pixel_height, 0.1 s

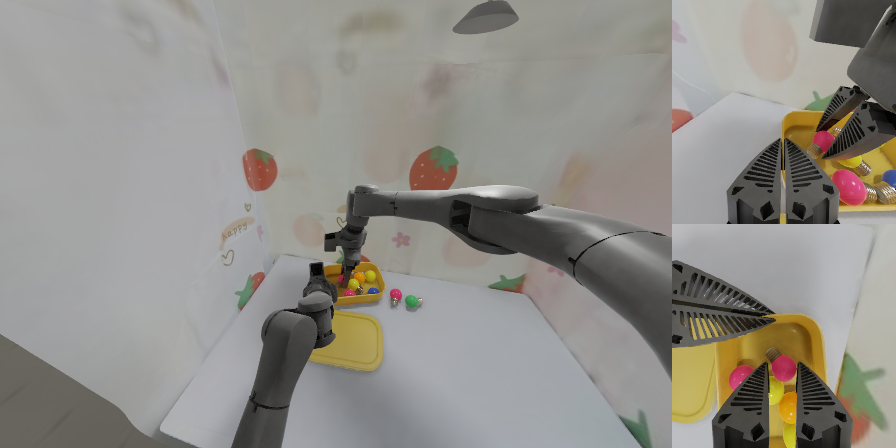R 33 575 516, -12 99 -1, -3 1 100, 51. L -52 560 485, -4 61 79, 99 -6 10, 3. Base. Camera 607, 0 53 85, 100 0 0

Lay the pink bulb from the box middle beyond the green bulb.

R343279030501500500499 L322283046500500500497 B500500500
